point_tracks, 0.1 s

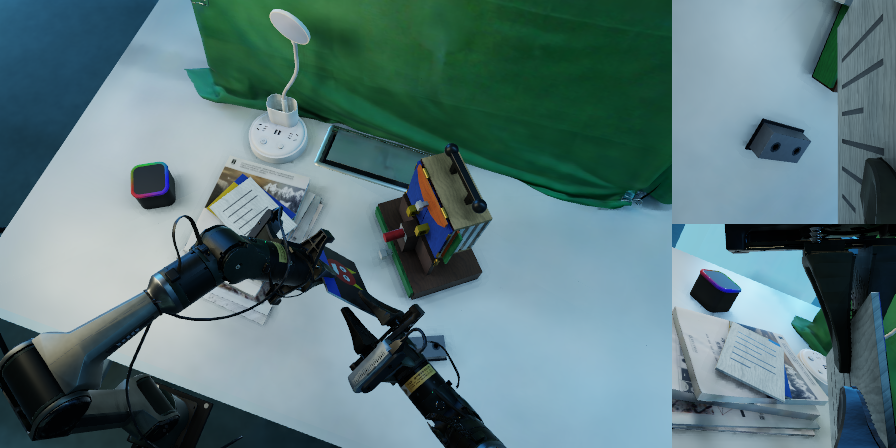R 34 129 814, -61 -70 37, 65 -71 -26, 36. L -16 80 848, 58 20 79, 62 -73 -28, 4. Camera 1020, 0 -42 -91
0: (408.0, 366.6, 0.770)
1: (345.8, 317.6, 0.822)
2: (369.1, 293.8, 0.807)
10: (277.0, 262.9, 0.753)
11: (330.5, 267.7, 0.845)
12: (321.5, 278.0, 0.851)

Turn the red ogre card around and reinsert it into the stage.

0: (405.3, 364.5, 0.773)
1: (344.5, 315.3, 0.826)
2: (365.5, 293.3, 0.812)
10: (277.0, 262.9, 0.753)
11: (329.8, 268.5, 0.845)
12: (322.2, 277.1, 0.851)
